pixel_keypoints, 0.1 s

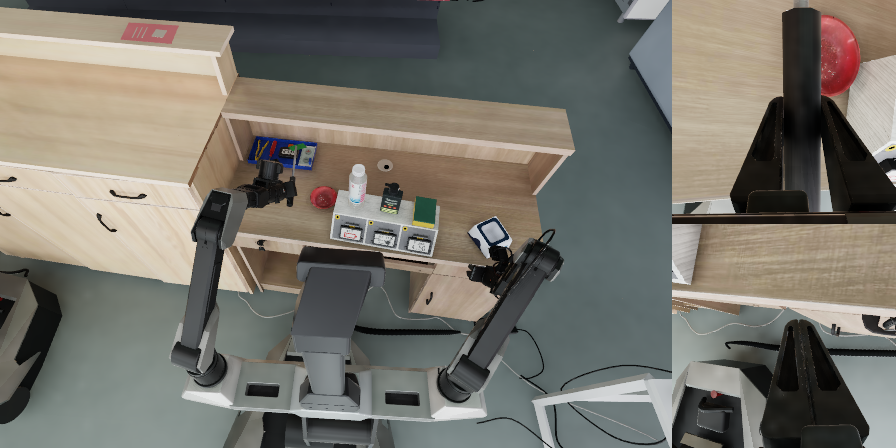R 443 139 1160, -28 -27 92, 93 17 33, 0. L -150 -111 1187, 33 -15 93, 92 -15 -35, 20. Camera 1104, -1 -51 -86

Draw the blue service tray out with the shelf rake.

R664593511637570513643571512 L435453517454450521448451514
